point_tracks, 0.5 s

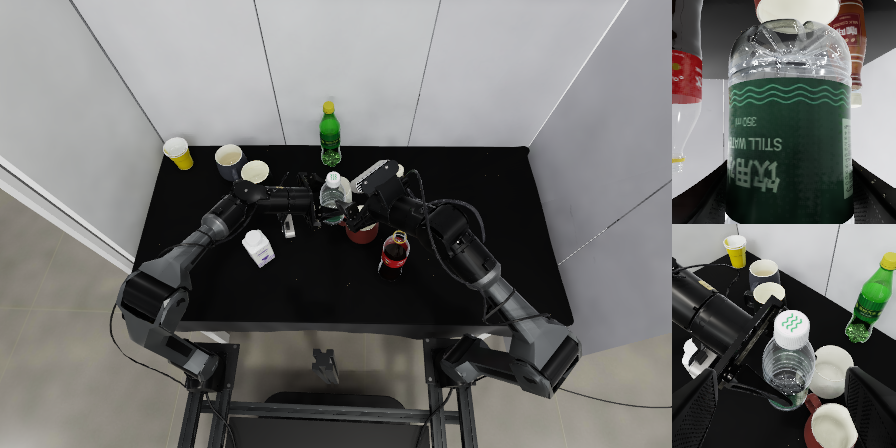R 38 -61 722, -57 -31 76, 73 -61 30, 71. L -1 -54 869, 88 -2 48, -25 -87 42, 58. Camera 977, -2 -47 -88
0: (398.5, 210.2, 0.631)
1: (338.5, 206.9, 0.708)
2: (372.0, 179.8, 0.736)
10: (287.6, 200.7, 0.812)
11: (331.5, 187.3, 0.886)
12: (339.8, 215.4, 0.853)

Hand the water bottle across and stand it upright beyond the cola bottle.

0: (397.1, 206.7, 0.627)
1: (337.1, 204.2, 0.704)
2: (370.2, 177.2, 0.732)
10: (286.6, 200.6, 0.795)
11: (335.1, 193.8, 0.854)
12: (338.8, 207.9, 0.838)
